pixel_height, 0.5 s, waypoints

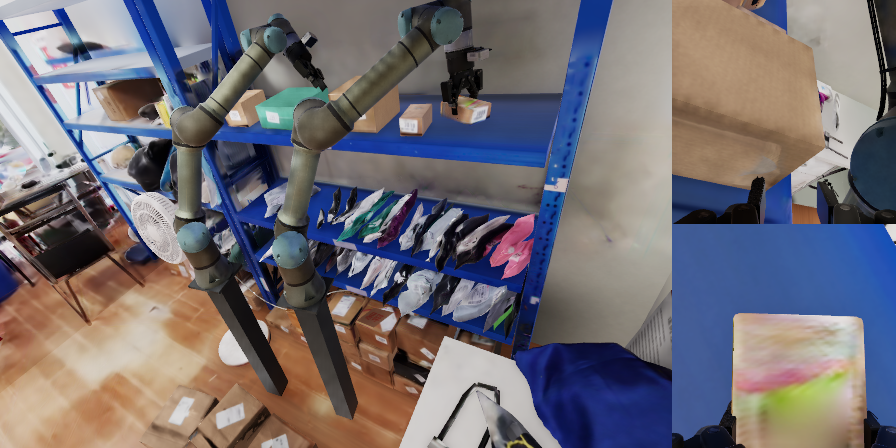R 321 417 1056, 7 99 -15, -87 -1 -49, 72. L -121 317 1265, 41 61 -67, -46 -50 -73, 37. Camera 470, -11 59 80, 98 19 0

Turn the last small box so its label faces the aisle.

R462111054499547499460 L319085153500500500499
